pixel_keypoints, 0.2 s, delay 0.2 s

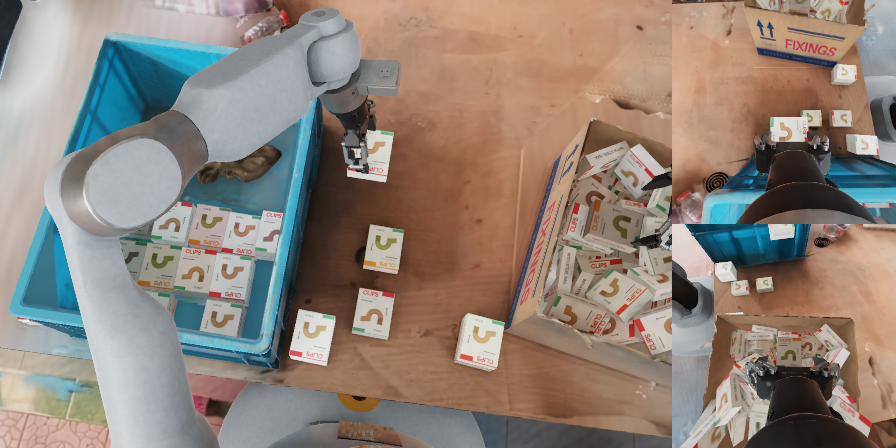R 509 -12 1019, -32 22 92, 33 -89 32, 102. L 60 -126 1070, 25 37 89, -17 93 -34, 80. Camera 1177, 0 -34 -94

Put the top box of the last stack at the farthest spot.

R856462500792536501805445499 L532363559542433560547391547
